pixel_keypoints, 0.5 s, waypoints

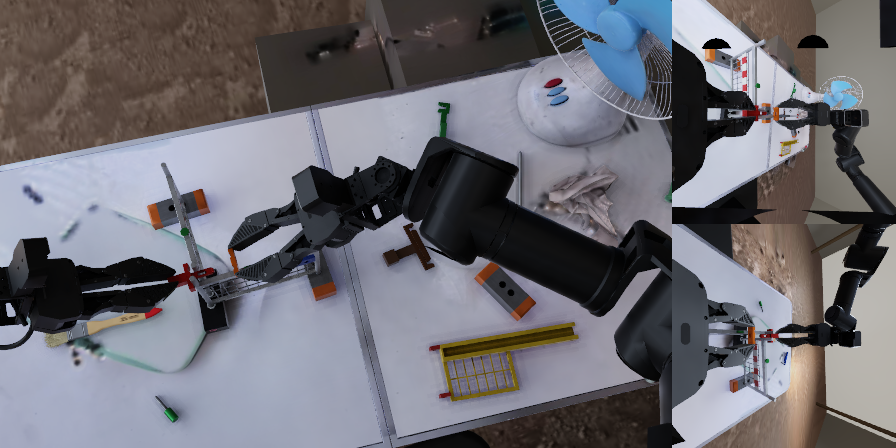R -128 49 978, -80 43 42, -30 -89 34, 36. L -235 79 967, 82 -8 57, 31 89 -32, 13. Camera 1112, 0 -34 -94

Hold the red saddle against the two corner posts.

R466502505401566511397547498 L241604500332596502329576498
